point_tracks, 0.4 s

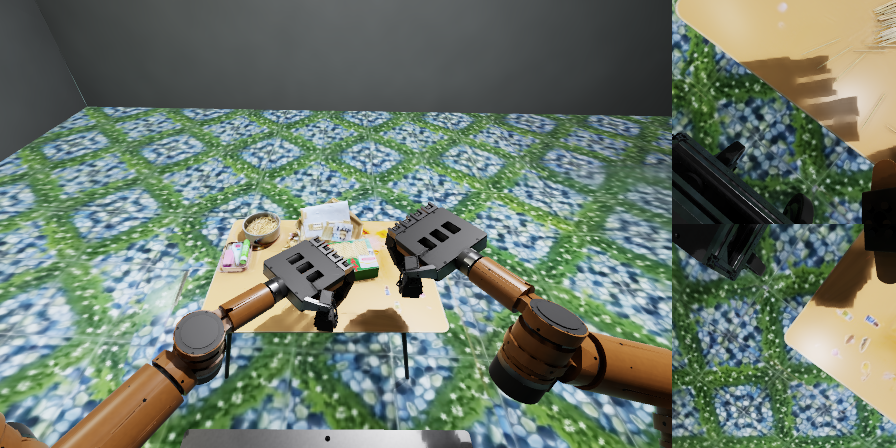R 156 112 721, -2 76 65, -9 65 -76, 25, tips -96 -79 144, -87 -102 145, -63 -118 143, -37 -90 43, -19 -109 35. L -7 192 740, 9 82 57, 16 -57 80, 33, tips -96 78 145, -90 108 147, -68 127 147, -37 90 43, -18 109 35. Base. Camera 701, 2 -76 -65
0: (414.7, 234.5, 0.642)
1: (404.6, 266.3, 0.738)
2: (406.0, 281.7, 0.703)
3: (-0.096, -0.079, 0.144)
4: (-0.087, -0.102, 0.145)
5: (-0.063, -0.118, 0.143)
6: (-0.037, -0.090, 0.043)
7: (-0.019, -0.109, 0.035)
10: (327.5, 268.5, 0.672)
11: (334.8, 298.3, 0.761)
12: (331.1, 316.1, 0.719)
13: (-0.096, 0.078, 0.145)
14: (-0.090, 0.108, 0.147)
15: (-0.068, 0.127, 0.147)
16: (-0.037, 0.090, 0.043)
17: (-0.018, 0.109, 0.035)
base: (0.000, 0.000, 0.000)

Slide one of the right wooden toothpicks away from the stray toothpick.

0: (414.6, 235.6, 0.644)
1: (404.5, 267.2, 0.740)
2: (405.9, 282.5, 0.705)
3: (-0.095, -0.079, 0.144)
4: (-0.087, -0.102, 0.144)
5: (-0.063, -0.119, 0.143)
6: (-0.038, -0.091, 0.042)
7: (-0.019, -0.109, 0.034)
10: (327.6, 269.7, 0.673)
11: (334.9, 299.4, 0.762)
12: (331.3, 316.9, 0.721)
13: (-0.096, 0.079, 0.145)
14: (-0.091, 0.109, 0.147)
15: (-0.068, 0.128, 0.147)
16: (-0.037, 0.091, 0.043)
17: (-0.019, 0.109, 0.034)
